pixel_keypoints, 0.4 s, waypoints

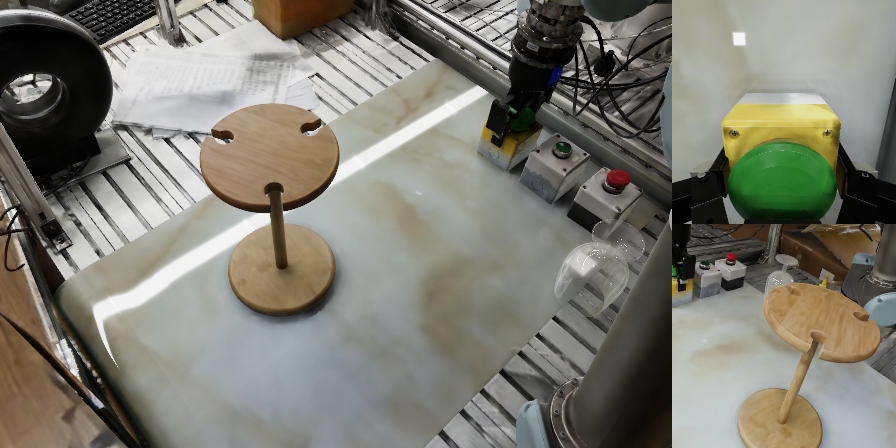R 296 -155 963, -2 60 80, 76 -51 40, 70. Camera 718, 2 -60 -80

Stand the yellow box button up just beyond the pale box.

R699263483657373481697331488
